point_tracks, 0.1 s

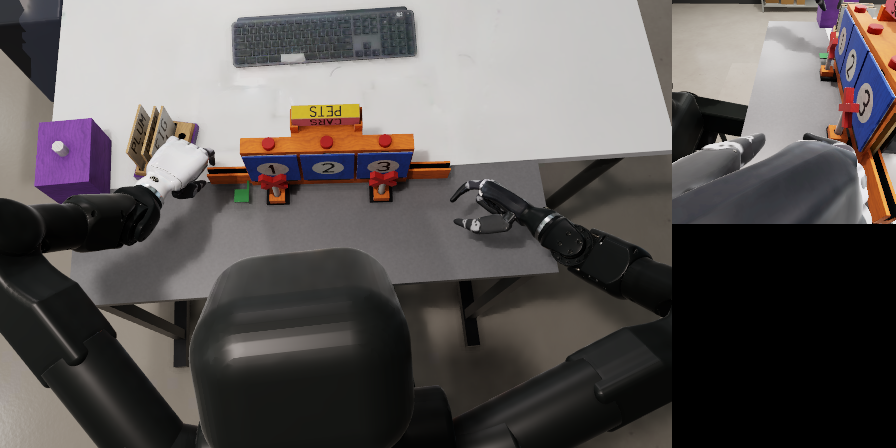R 213 -24 1032, -88 22 42, -10 -95 30, 33, tips -22 89 168, -23 141 175, -27 102 120, -46 104 116, -64 103 111. L -242 -96 1088, 21 9 97, 39 -92 0, 31, tips -6 90 165, -5 141 175, 7 100 122, 26 105 118, 44 108 116. Camera 1146, -2 -31 -95
0: (523.5, 194.0, 0.982)
1: (457.7, 224.5, 1.024)
2: (453.0, 196.7, 1.040)
3: (-0.022, 0.089, 0.168)
4: (-0.023, 0.141, 0.175)
5: (-0.027, 0.102, 0.120)
6: (-0.046, 0.104, 0.116)
7: (-0.064, 0.103, 0.111)
10: (176.9, 160.6, 0.971)
11: (213.0, 160.7, 1.088)
12: (202.3, 185.7, 1.088)
13: (-0.006, 0.090, 0.165)
14: (-0.005, 0.141, 0.175)
15: (0.007, 0.100, 0.122)
16: (0.026, 0.105, 0.118)
17: (0.044, 0.108, 0.116)

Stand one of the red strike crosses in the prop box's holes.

0: (523.1, 193.2, 0.980)
1: (457.5, 225.5, 1.022)
2: (452.2, 194.3, 1.040)
10: (183.8, 167.7, 0.971)
11: (220.3, 163.9, 1.087)
12: (204.2, 191.2, 1.090)
14: (-0.005, 0.142, 0.176)
